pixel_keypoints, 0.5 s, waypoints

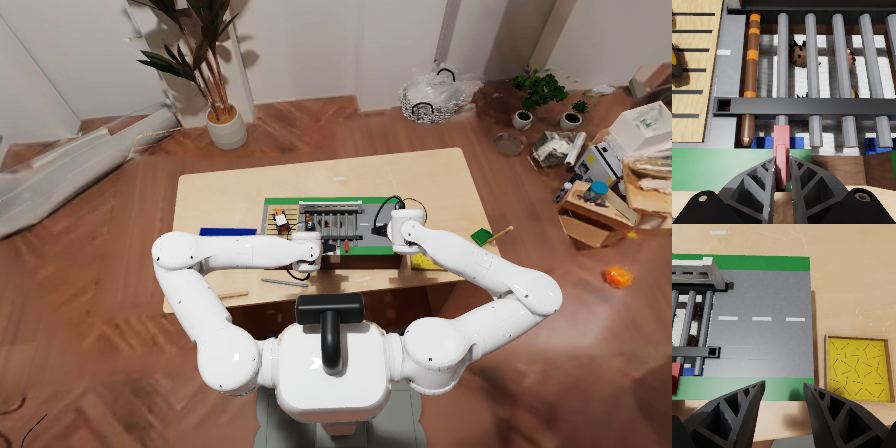R 174 28 1169, 2 2 100, 100 -1 -2, 28. L -73 78 1274, 2 2 100, 100 -1 -2, 6. Camera 1273, -2 -52 -86

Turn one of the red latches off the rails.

R564514500551514500564514500 L473538500481535500476535500
